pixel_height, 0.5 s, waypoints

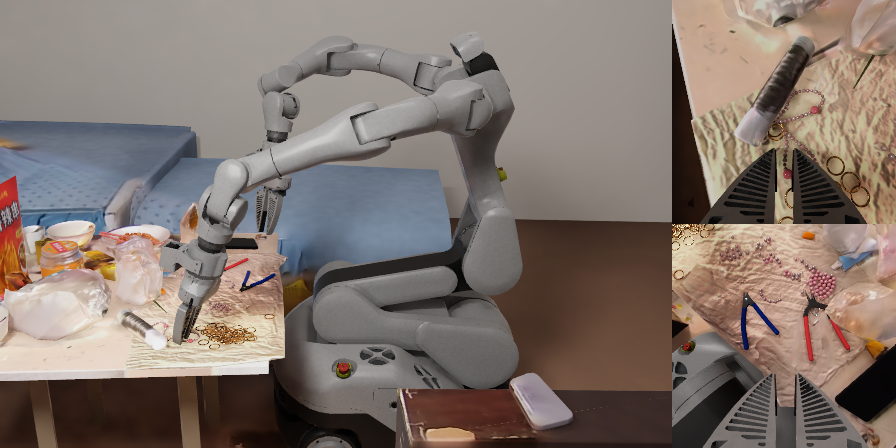R -193 703 1891, -14 98 -16, -74 1 68, 25. L -340 790 1446, -33 94 11, 33 0 94, 21. Base. Camera 809, 0 34 94, 100 0 0

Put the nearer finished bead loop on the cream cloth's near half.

R265229105500500499501 L182335019500500499489 B499500500
